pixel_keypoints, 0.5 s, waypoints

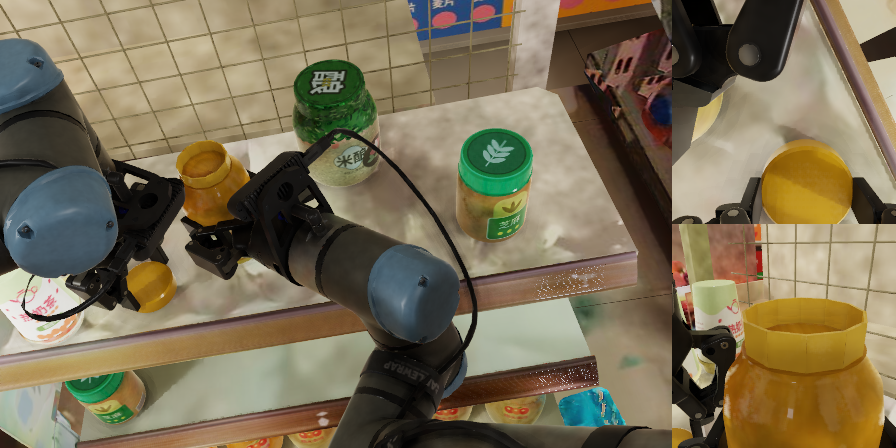R -139 -28 752, -69 -31 66, 66 -65 38, 83. L -222 65 760, 13 60 79, -35 77 -53, 61. Camera 908, -13 -60 -79

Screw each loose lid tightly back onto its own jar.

R445513500354497506405431494 L238419397273570412303494409
